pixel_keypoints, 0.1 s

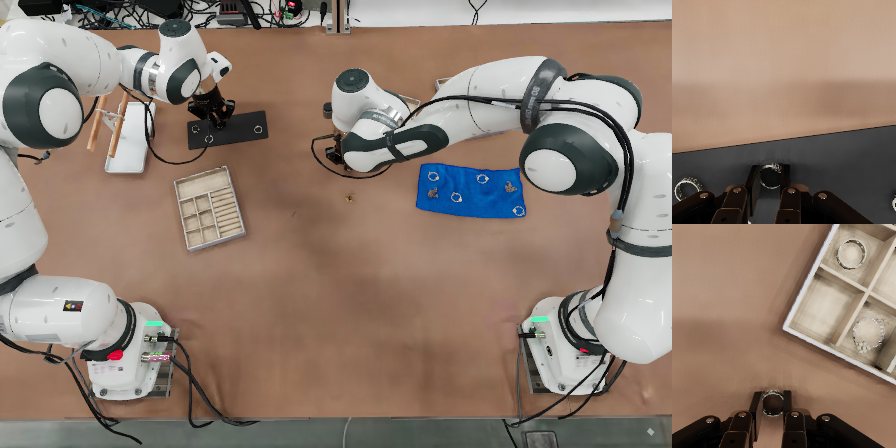R 39 -170 1157, 1 36 93, 99 -11 3, 21. L -352 -306 1211, 1 36 93, 100 -3 0, 21. Camera 1035, -1 -35 -93

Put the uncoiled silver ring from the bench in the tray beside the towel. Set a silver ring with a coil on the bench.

R514372482509409484517407484 L370303483386344485379343485
